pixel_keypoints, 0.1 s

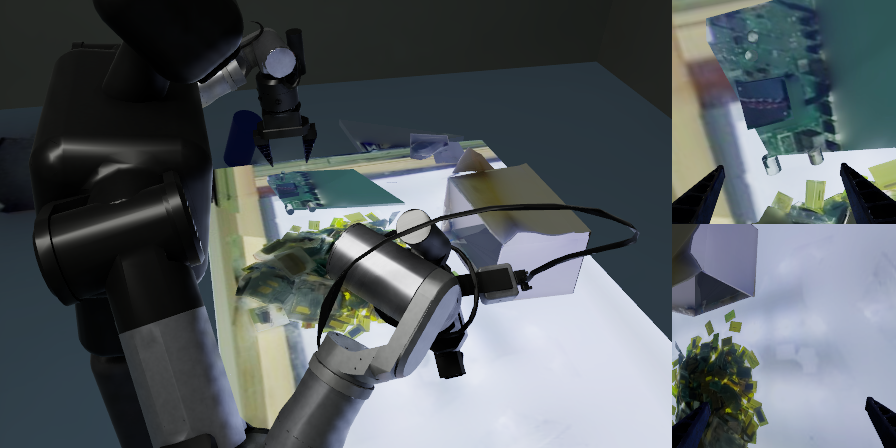R 160 130 858, 42 23 88, 19 92 -33, 103. L -113 -153 1479, 8 73 68, 99 -12 1, 81. Camera 895, 0 -79 -61

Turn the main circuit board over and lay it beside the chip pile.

R589625496602577497624706497 L447345506471405506433412502
